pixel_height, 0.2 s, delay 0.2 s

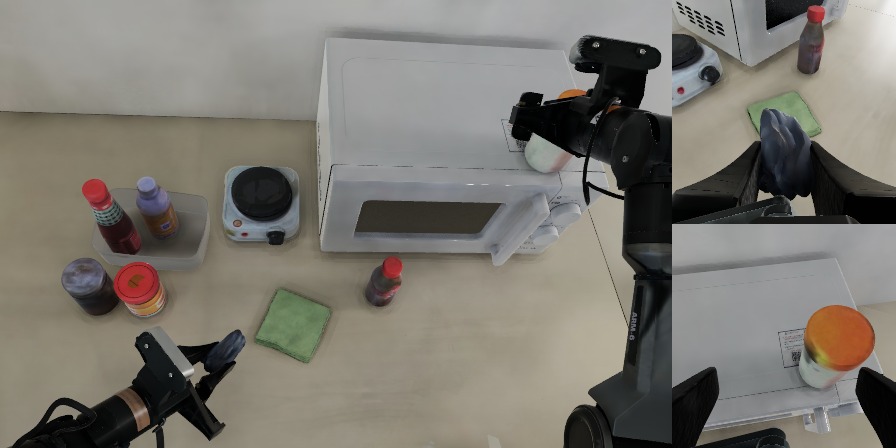R 331 475 429, 8 68 73, 99 1 -12, 98. L -91 741 184, 62 51 59, 69 0 -72, 28. Camera 881, 9 87 48, 100 -10 0

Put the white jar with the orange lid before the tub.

R586119410500506500501 L219359140500500500472
